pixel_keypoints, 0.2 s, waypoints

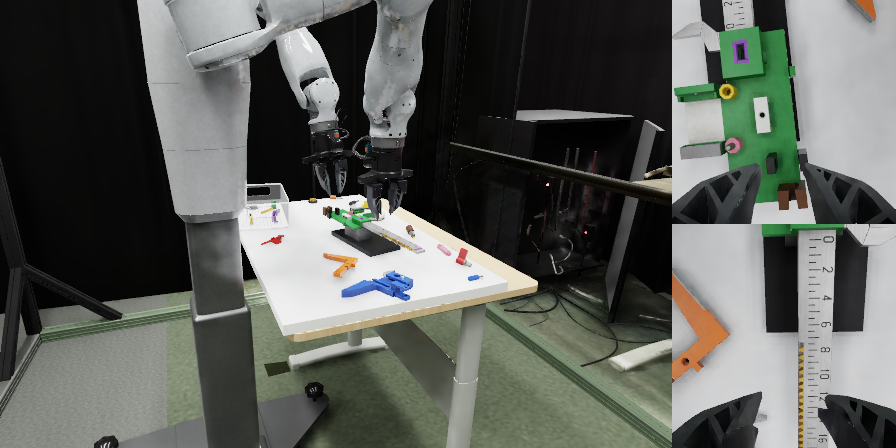R 118 -27 1027, -1 95 33, 86 -16 49, 38. L -6 -94 1195, 15 97 16, -91 20 -37, 24. Camera 422, 0 -95 -32

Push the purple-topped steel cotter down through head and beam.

R552403487538482486561476489 L472378515472445526489438522
